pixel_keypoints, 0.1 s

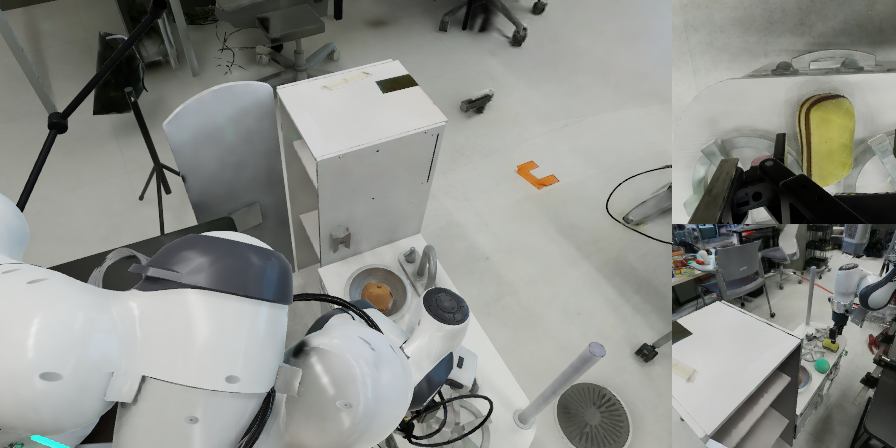R 136 339 936, -7 65 76, -40 -72 57, 76. Camera 1029, 0 -62 -78

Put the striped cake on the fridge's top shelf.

R579728529581792531559731525
